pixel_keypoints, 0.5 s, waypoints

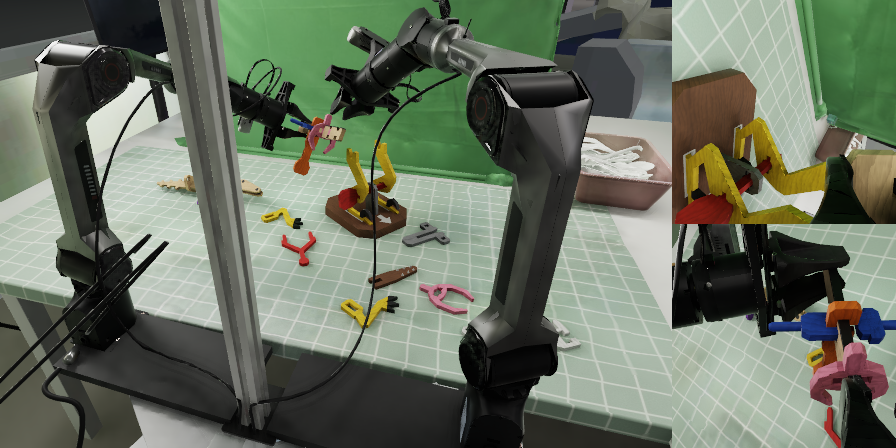R 10 -214 798, -54 25 81, 84 26 48, 21. L -72 -212 948, 71 19 68, 35 -93 -11, 24. Camera 531, 0 -84 -54

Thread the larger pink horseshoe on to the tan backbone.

R558267444489312426540340473 L435327516484349504480361502
